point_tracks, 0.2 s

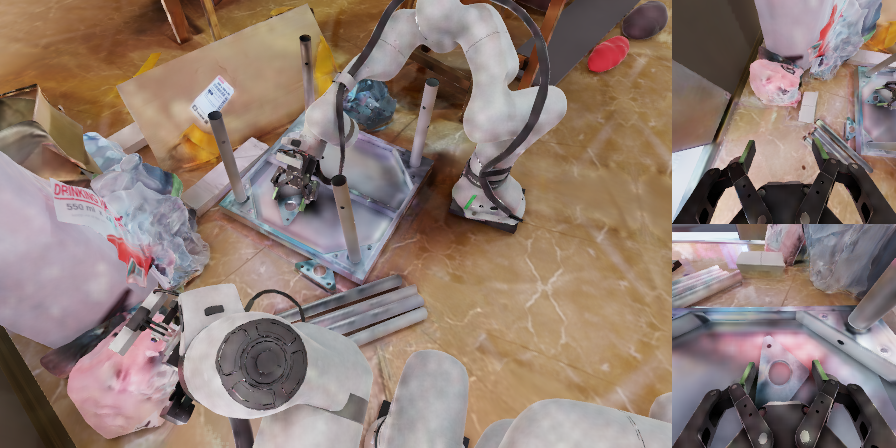R -153 -58 1231, -38 93 5, -89 -38 26, 86. L -210 210 593, -45 30 84, 40 -77 50, 85. Camera 1024, 0 -54 -84
0: (301.3, 169.6, 1.225)
1: (301.7, 211.7, 1.218)
2: (272.6, 199.4, 1.245)
10: (211.6, 363.4, 0.493)
11: (215.4, 332.3, 0.619)
12: (175.3, 398.8, 0.567)

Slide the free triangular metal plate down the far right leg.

0: (301.8, 171.6, 1.228)
1: (301.8, 213.6, 1.221)
2: (272.9, 201.0, 1.248)
10: (211.6, 363.4, 0.493)
11: (215.5, 332.1, 0.619)
12: (175.2, 399.0, 0.567)
